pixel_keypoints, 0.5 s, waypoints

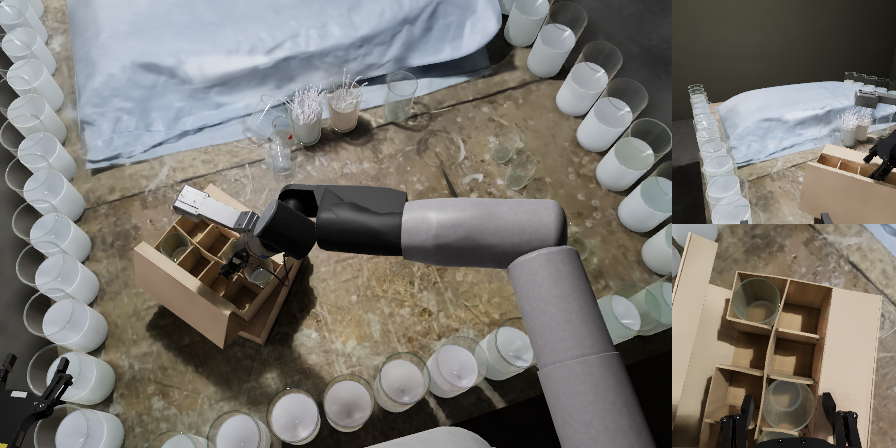R -182 48 999, -43 17 89, 42 -84 36, 67. L -426 200 785, 9 -78 62, 100 8 -3, 70. Camera 1093, 0 -40 -92

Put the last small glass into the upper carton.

R418516475385565476410499479
